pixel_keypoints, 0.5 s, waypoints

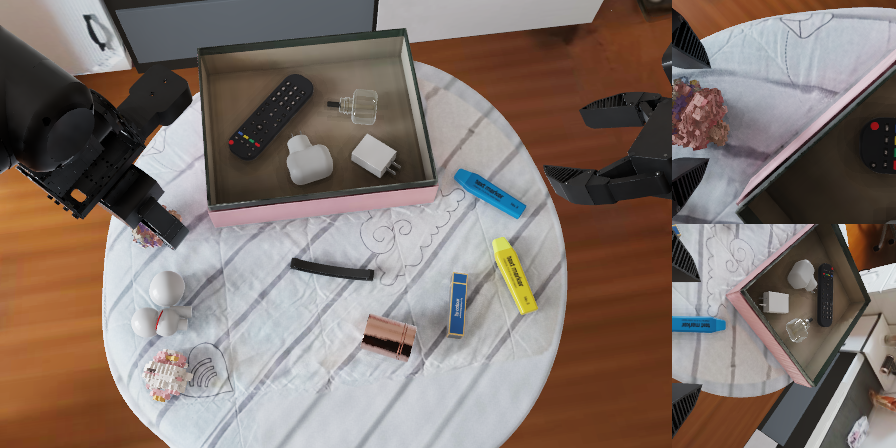R 244 -83 680, -58 -11 81, 58 -75 31, 79. L -229 -1 798, 5 33 94, 81 53 -23, 73. Camera 754, 0 -39 -92

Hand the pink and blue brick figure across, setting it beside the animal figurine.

R839390503706436504747342502 L268411431339506440277441443
